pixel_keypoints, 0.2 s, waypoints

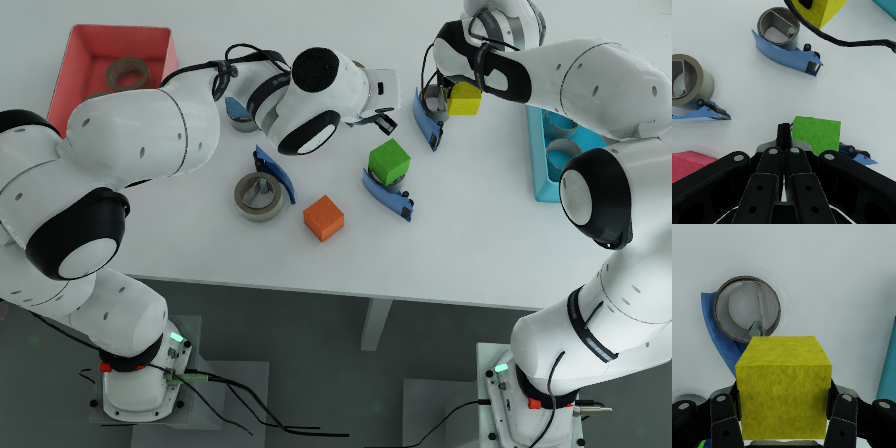R 276 -282 1288, 2 40 92, 100 0 -3, 61. L 87 -210 1182, 35 4 94, 69 67 -29, 0. Camera 1195, 1 -40 -92

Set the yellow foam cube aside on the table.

R649271492626324492645324494 L525322500546346501541339499
